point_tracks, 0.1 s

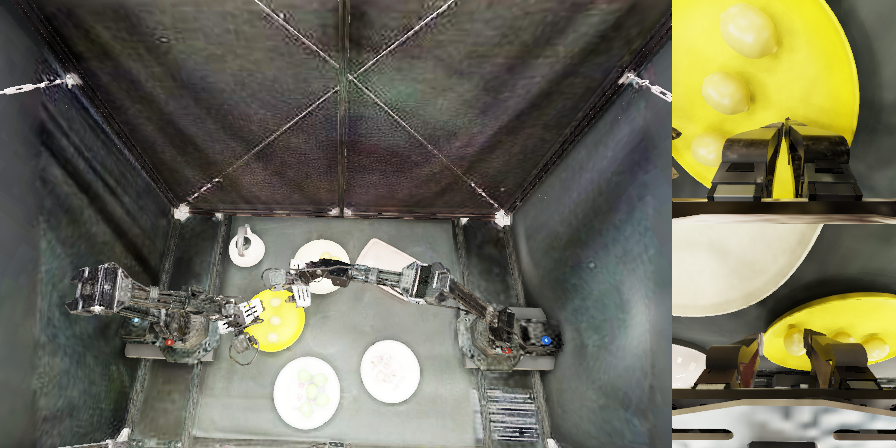R -160 225 1240, -57 47 67, 20 87 -45, 42. L -252 308 1229, 35 37 86, -85 50 13, 0. Camera 1252, 0 -45 -89
0: (306.0, 279.2, 1.160)
1: (285.5, 284.1, 1.254)
2: (288.2, 302.2, 1.226)
10: (236.5, 313.4, 1.126)
11: (255.2, 321.1, 1.230)
12: (260.4, 318.2, 1.228)

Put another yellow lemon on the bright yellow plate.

0: (313.8, 282.1, 1.129)
1: (293.1, 283.9, 1.227)
2: (294.7, 303.2, 1.201)
10: (234.7, 314.0, 1.130)
11: (252.3, 322.0, 1.235)
12: (257.5, 319.2, 1.233)
